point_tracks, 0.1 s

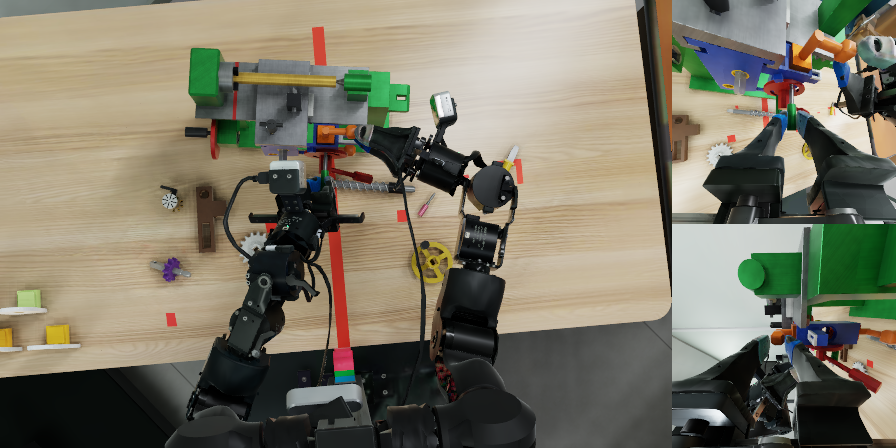R 31 -125 1232, -92 -39 3, 0 9 100, 18. L -18 -59 1270, 29 -62 73, 93 0 -37, 11. Camera 1470, 0 -8 -100
0: (438.7, 166.9, 1.228)
1: (358.9, 130.9, 1.213)
2: (358.2, 136.1, 1.250)
10: (296.7, 235.6, 1.182)
11: (333.7, 182.5, 1.264)
12: (313.5, 182.9, 1.276)

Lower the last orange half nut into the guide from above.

0: (438.7, 166.6, 1.228)
1: (358.7, 131.9, 1.222)
2: (358.3, 134.7, 1.242)
10: (296.2, 232.0, 1.183)
11: (330.1, 178.8, 1.266)
12: (317.2, 179.0, 1.273)
